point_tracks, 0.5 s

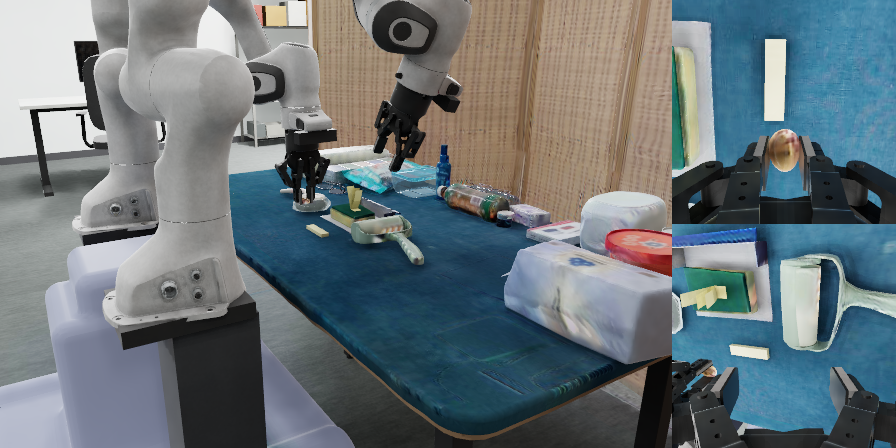R 104 -138 1152, -31 80 52, 40 61 -69, 62. L -73 -66 1302, 2 95 30, -86 17 -48, 21. Camera 411, -1 -95 -30
0: (409.6, 102.6, 1.090)
1: (378.0, 145.8, 1.180)
2: (396.6, 166.9, 1.124)
10: (302.1, 143.2, 1.266)
11: (296.3, 196.5, 1.293)
12: (311.9, 193.9, 1.312)

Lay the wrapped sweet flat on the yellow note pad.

0: (409.5, 102.7, 1.090)
1: (377.9, 145.8, 1.180)
2: (396.4, 167.0, 1.124)
10: (315.3, 161.1, 1.245)
11: (312.8, 214.2, 1.277)
12: (320.7, 212.8, 1.286)
